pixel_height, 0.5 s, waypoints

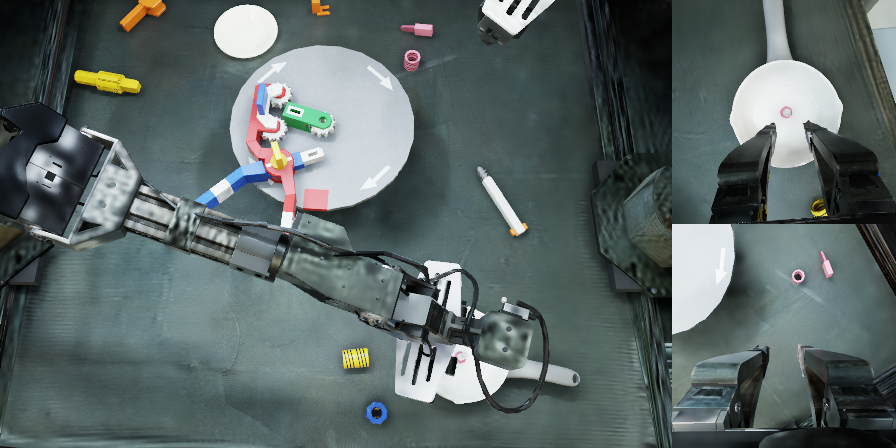R 185 577 445, -21 97 15, 58 0 82, 24. L 140 721 86, 48 87 -13, -27 0 -96, 25. Camera 776, 0 95 33, 100 0 0

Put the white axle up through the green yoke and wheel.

R493028199500500500501 L460356021500500500499
